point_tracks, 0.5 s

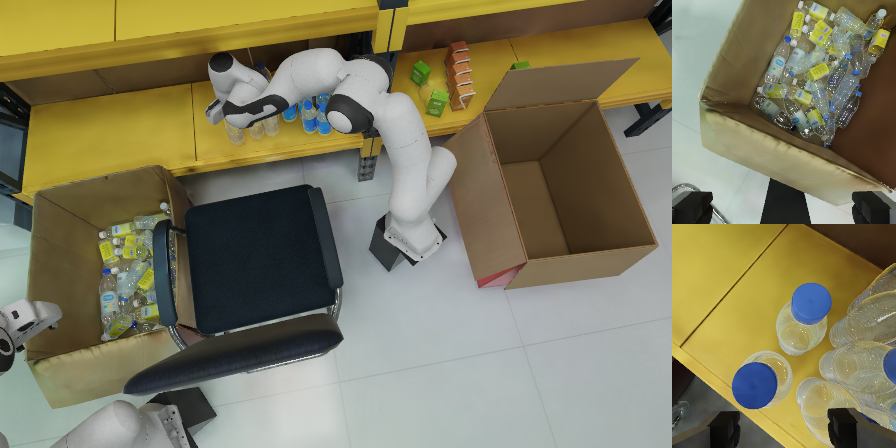R -363 -404 1374, -13 20 97, 68 -70 23, 51. L -781 293 1006, 0 36 93, 78 -58 22, 78. Camera 1734, 0 -34 -94
0: (229.1, 92.2, 1.257)
1: (226.5, 116.4, 1.365)
2: (241.1, 103.9, 1.382)
10: (-2.2, 331.9, 0.894)
11: (53.3, 324.5, 1.017)
12: (17.2, 348.9, 0.995)

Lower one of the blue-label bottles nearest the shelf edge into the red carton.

0: (255.9, 87.0, 1.251)
1: (251.4, 114.1, 1.356)
2: (267.4, 100.7, 1.376)
